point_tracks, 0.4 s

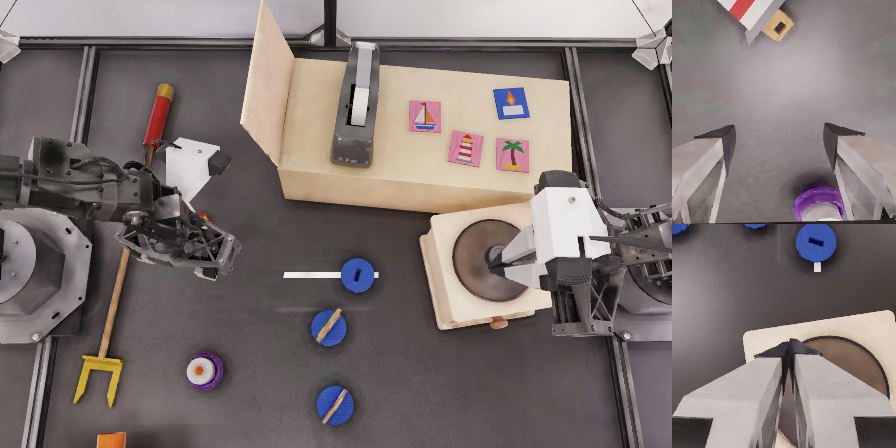R 188 47 558, -58 24 78, -1 -96 29, 0. L -194 55 729, 7 40 92, 96 23 -17, 49. Camera 795, 1 -30 -95
0: (622.0, 243.7, 0.465)
1: (510.8, 276.4, 0.555)
2: (508.8, 258.3, 0.561)
10: (167.4, 230.1, 0.620)
11: (220.9, 268.7, 0.724)
12: (176.5, 257.0, 0.735)

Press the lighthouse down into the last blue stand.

0: (621.9, 243.8, 0.465)
1: (510.8, 276.5, 0.555)
2: (508.8, 258.3, 0.561)
10: (158.3, 197.6, 0.630)
11: (213.9, 230.7, 0.739)
12: (167.4, 243.3, 0.736)
